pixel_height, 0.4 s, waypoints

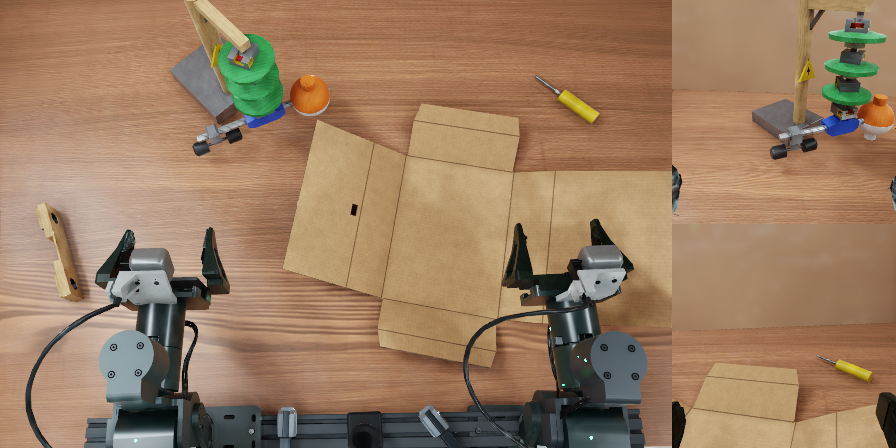R 248 708 224, -4 1 100, 100 3 4, 95. L -249 704 220, -1 6 100, 100 0 1, 94. Camera 890, -4 95 32, 100 5 0

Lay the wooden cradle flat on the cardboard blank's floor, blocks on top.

L154223206491497498500
